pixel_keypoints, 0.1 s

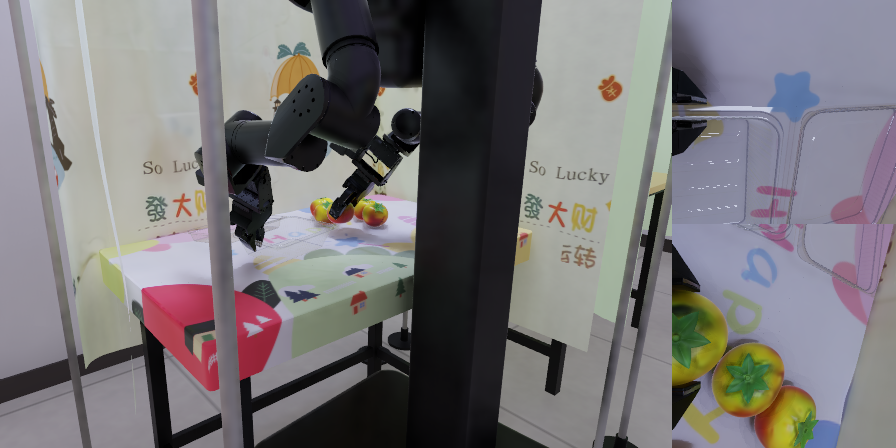R 11 -33 1368, -52 70 49, 47 -25 85, 69. L -187 44 1127, -4 69 73, 56 -59 59, 12. Camera 404, 0 -96 -28

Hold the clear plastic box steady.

R527430497497484500510474495 L414473500422523498415534502
